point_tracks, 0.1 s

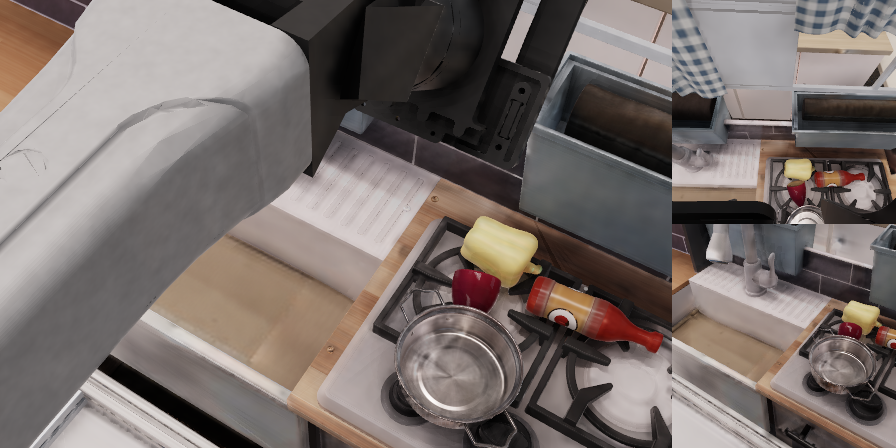R 65 -70 503, 39 -16 91, 86 41 -29, 74. Camera 775, 0 -58 -81
0: (374.8, 118.1, 0.394)
1: (375.0, 80.5, 0.517)
2: (515.9, 138.1, 0.489)

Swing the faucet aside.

0: (364.3, 125.7, 0.402)
1: (391.3, 96.8, 0.520)
2: (476.7, 131.8, 0.503)
